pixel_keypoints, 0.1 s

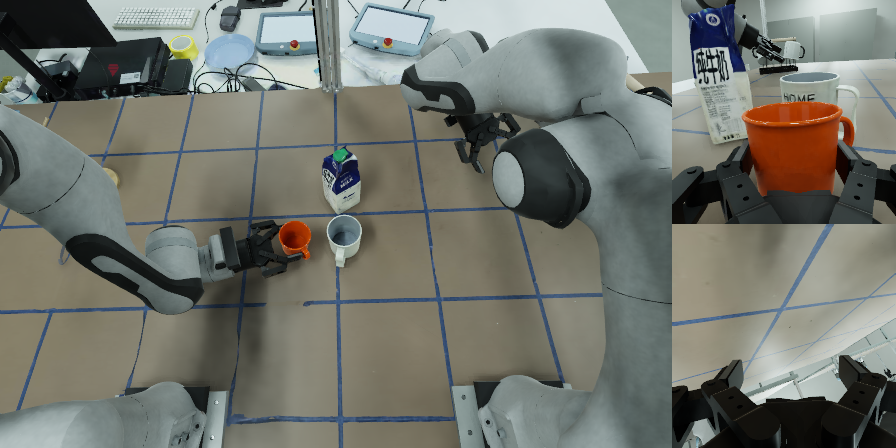R 407 -159 785, 55 81 19, 83 -52 -19, 85. L -105 44 780, 94 -24 22, 31 88 -35, 67. Camera 780, -4 -41 -91

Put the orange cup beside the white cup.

R656360516679429492706373511 L411547504463546512456511502
